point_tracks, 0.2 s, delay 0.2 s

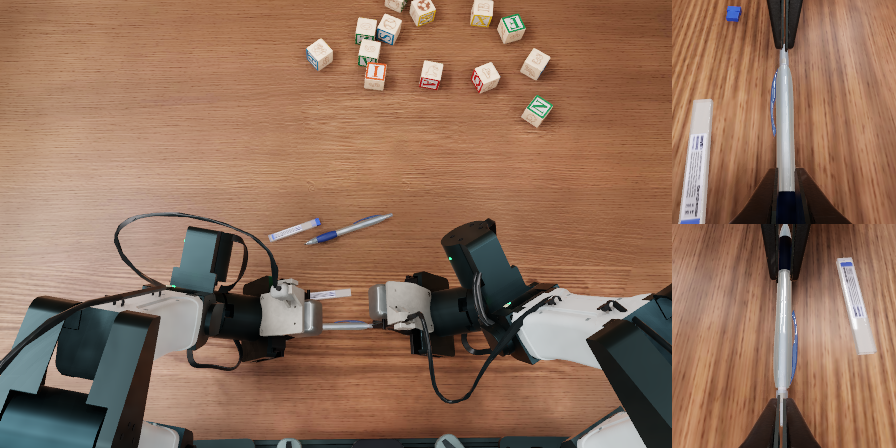R 62 134 881, -76 23 61, -3 -95 32, 4. L -33 137 884, 80 19 57, 2 94 -34, 11. Camera 898, 0 -32 -95
0: (461.2, 310.3, 0.808)
1: (383.0, 333.1, 0.877)
2: (382.0, 314.9, 0.885)
10: (231.8, 316.2, 0.815)
11: (311.1, 337.4, 0.879)
12: (311.0, 314.8, 0.889)

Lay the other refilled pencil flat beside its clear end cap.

0: (464.3, 310.4, 0.818)
1: (382.7, 332.0, 0.879)
2: (381.6, 316.3, 0.886)
10: (231.5, 316.1, 0.816)
11: (310.4, 337.3, 0.880)
12: (310.4, 315.9, 0.890)
